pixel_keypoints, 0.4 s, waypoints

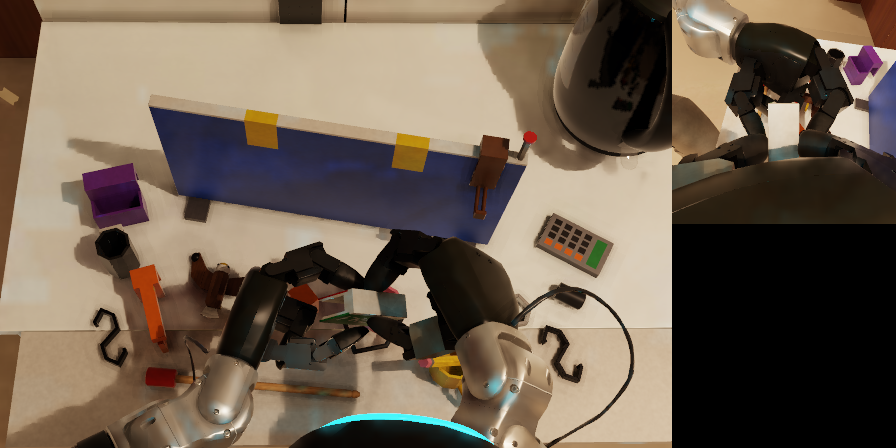R 34 70 739, -83 21 51, -7 -96 29, 20, tips -30 70 125, -26 98 121, -56 44 54. L 19 75 758, 98 1 19, -5 -96 29, 31, tips 7 66 131, 4 103 134, 43 41 59. Camera 871, 2 -40 -92

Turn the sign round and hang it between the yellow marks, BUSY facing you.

R666583500540638503538600497i500500500 L405628521536585519538679518t500501500i500499500
